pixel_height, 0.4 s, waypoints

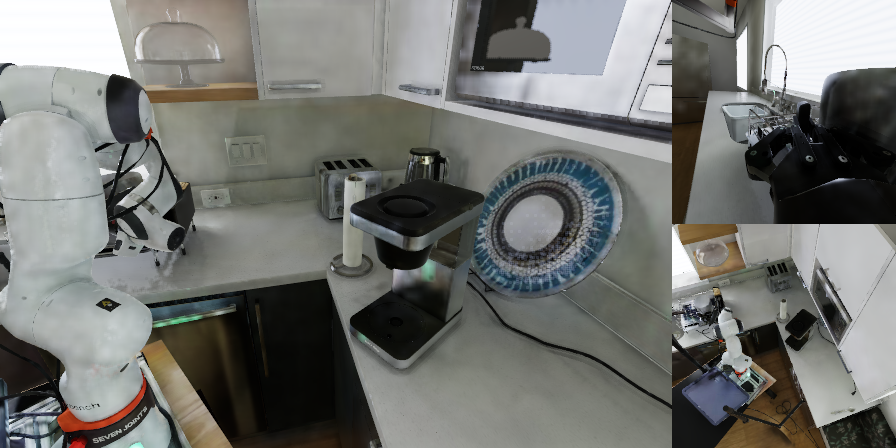R -758 407 916, -92 -6 38, 38 -11 92, 20. Camera 601, -1 44 90, 100 2 0

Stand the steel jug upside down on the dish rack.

R092217189497501499481
